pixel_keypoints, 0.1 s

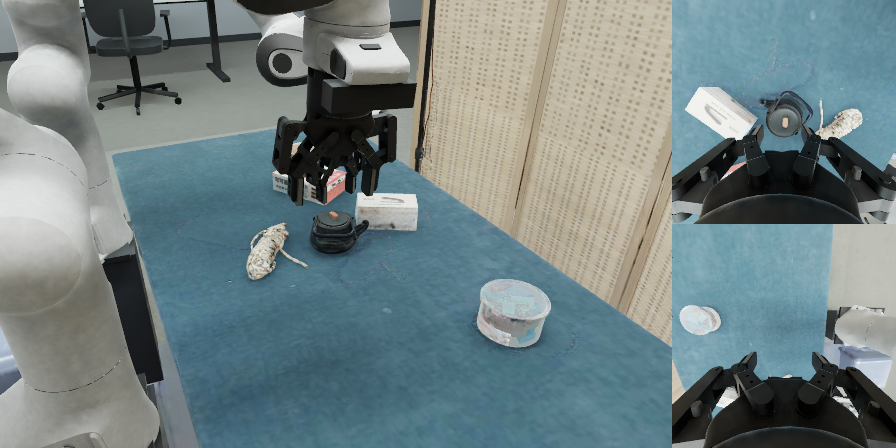R -3 -37 638, -7 86 51, -92 14 -37, 85. L 1 -64 1018, -1 86 51, -78 31 -54, 60. Camera 580, 1 -86 -51

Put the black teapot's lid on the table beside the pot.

L501365498483461497517443500
